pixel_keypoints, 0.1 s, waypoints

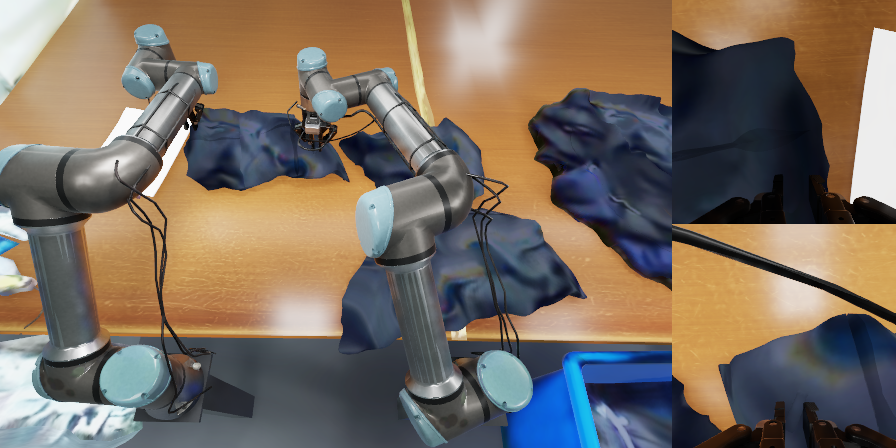R -62 -252 1136, -1 51 86, -100 -6 3, 18. L -484 -328 1167, -2 51 86, -100 -6 1, 24. Camera 1004, 1 -51 -86

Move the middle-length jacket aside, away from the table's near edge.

R481358526486398524480398523 L347328524357369522363369522
